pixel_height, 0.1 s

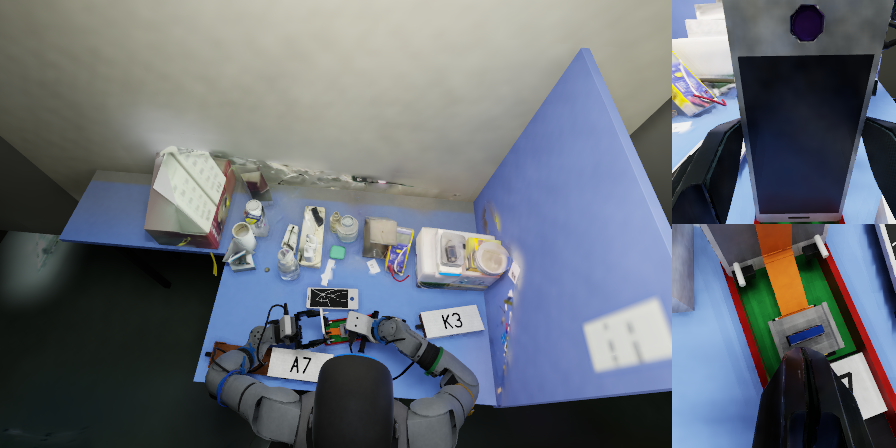R 60 995 214, -62 77 16, 23 -1 97, 0. L -21 923 211, 98 -11 14, 14 1 -99, 64. Camera 1026, 1 87 50, 100 -2 0

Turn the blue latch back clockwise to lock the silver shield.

R349333026500501500500 L323327103500500500489
